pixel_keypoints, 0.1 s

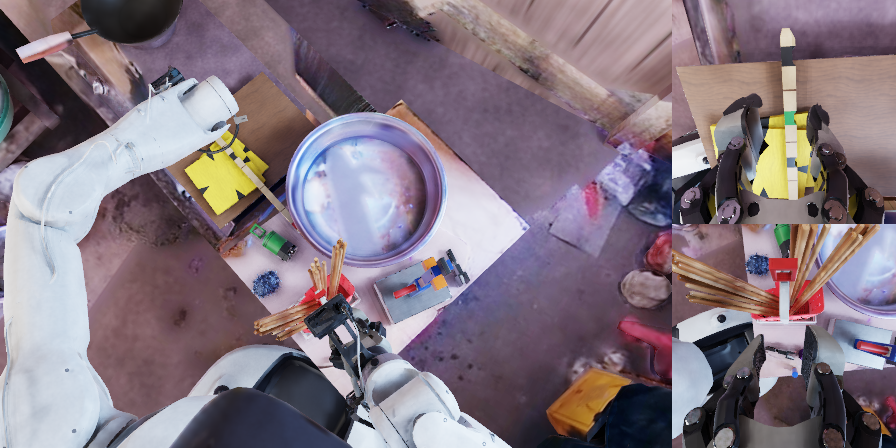R 12 172 914, -38 -32 87, 80 -58 14, 35. L -288 -215 1197, -23 -5 97, 76 -63 15, 39. Camera 1176, 0 -23 -97

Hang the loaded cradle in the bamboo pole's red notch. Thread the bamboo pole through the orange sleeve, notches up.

R538709500495665500519638500 L372338500381341500363363500
